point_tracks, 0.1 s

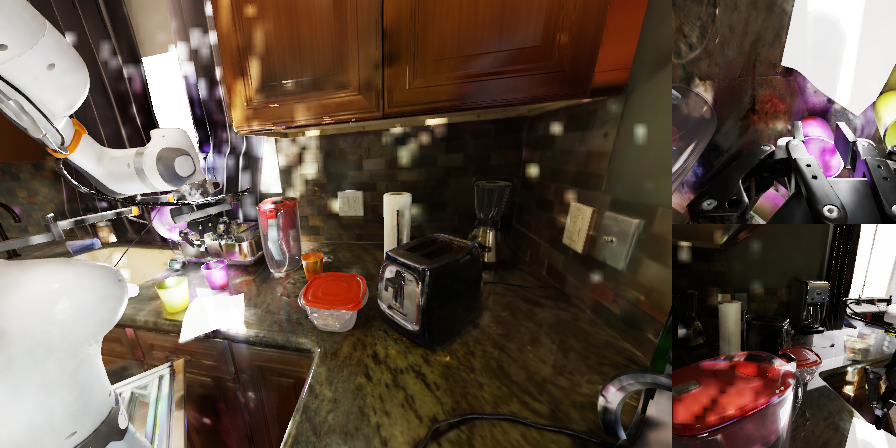R -369 81 719, 10 89 44, -83 32 -46, 34. Camera 426, -7 -95 -29
0: (200.7, 214.6, 0.667)
1: (223.9, 247.3, 0.731)
2: (205.2, 253.9, 0.707)

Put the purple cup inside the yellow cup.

0: (194.7, 216.1, 0.691)
1: (217.9, 247.5, 0.756)
2: (199.6, 254.0, 0.732)
